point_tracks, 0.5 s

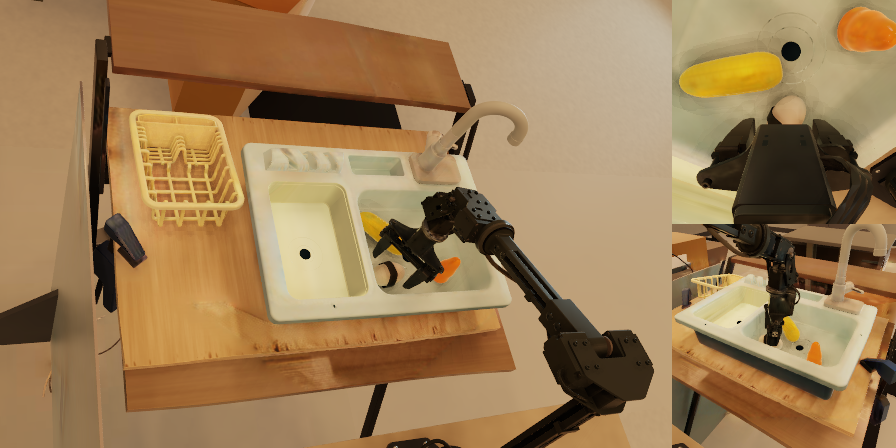R 87 58 935, -47 54 70, 71 70 -7, 55. Camera 780, 40 -45 -80
0: (445.3, 219.2, 0.851)
1: (377.9, 246.3, 0.938)
2: (415.0, 283.0, 0.933)

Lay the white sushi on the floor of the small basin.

0: (435.2, 227.0, 0.865)
1: (369.4, 253.6, 0.951)
2: (407.1, 290.0, 0.946)
